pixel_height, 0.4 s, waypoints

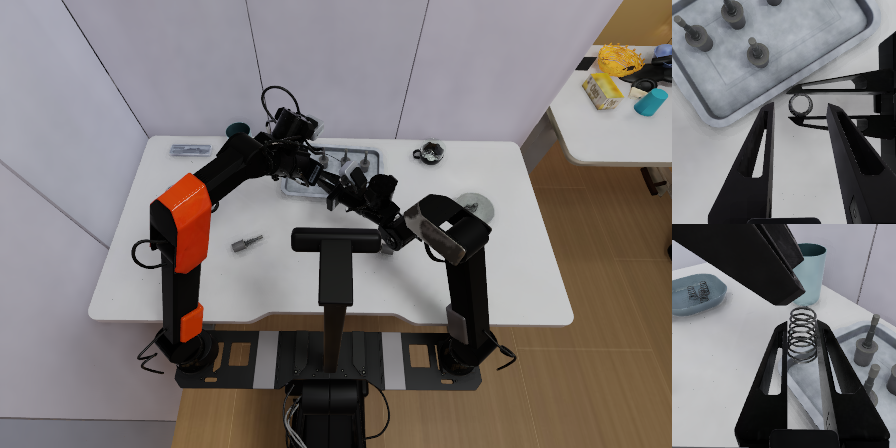R -33 708 540, -81 -1 58, 58 0 81, 17. L -42 666 533, 38 76 53, 81 0 -59, 30. Camera 873, 2 87 49, 100 -2 0

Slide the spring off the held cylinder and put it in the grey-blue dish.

R318175165500500500485 L316169193499500500500
